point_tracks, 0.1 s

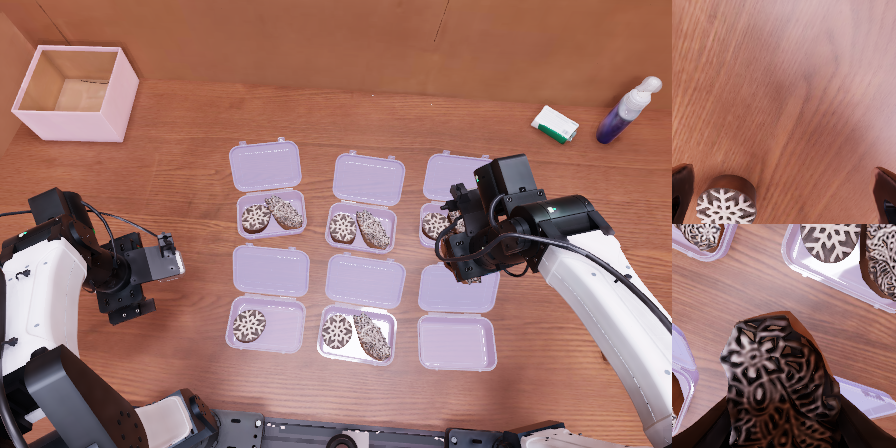R 205 56 684, -13 23 97, 95 -24 18, 43. L -330 101 719, 4 29 96, 34 90 -28, 85. Camera 803, 1 -41 -91
0: (499.2, 245.4, 0.568)
1: (444.7, 263.4, 0.678)
2: (479.4, 253.6, 0.690)
10: (102.6, 270.6, 0.604)
11: (149.3, 312.7, 0.704)
12: (136.6, 254.9, 0.733)

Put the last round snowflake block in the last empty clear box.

0: (474.8, 251.9, 0.562)
1: (436.8, 263.6, 0.677)
2: (448.2, 260.5, 0.681)
10: (85.8, 265.9, 0.606)
11: (136.2, 307.8, 0.707)
12: (120.4, 251.4, 0.736)
